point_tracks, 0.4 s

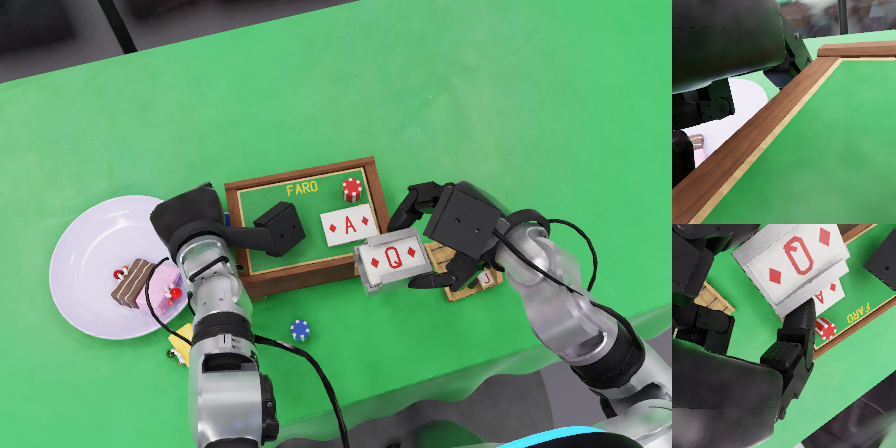R 77 32 644, -67 48 56, -29 -87 39, 53, tips 12 48 133, 11 111 128, -32 41 64. L -160 20 804, -1 34 94, 22 92 -33, 89, tips -4 -32 122, -4 -138 132, -39 -44 57. Camera 771, 0 -40 -92
0: (497.0, 198.0, 0.577)
1: (418.1, 283.4, 0.630)
2: (395.5, 224.2, 0.659)
3: (0.012, 0.048, 0.133)
4: (0.011, 0.111, 0.128)
5: (-0.032, 0.041, 0.064)
10: (201.0, 206.5, 0.691)
11: (225.7, 276.3, 0.786)
12: (213.2, 202.4, 0.822)
13: (-0.004, -0.032, 0.122)
14: (-0.004, -0.138, 0.132)
15: (-0.039, -0.044, 0.057)

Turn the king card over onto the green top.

0: (496.7, 198.2, 0.577)
1: (415.1, 276.5, 0.634)
2: (397.8, 231.2, 0.655)
10: (199.1, 209.3, 0.692)
11: (227.8, 277.0, 0.788)
12: (213.2, 204.3, 0.823)
13: (-0.004, -0.033, 0.123)
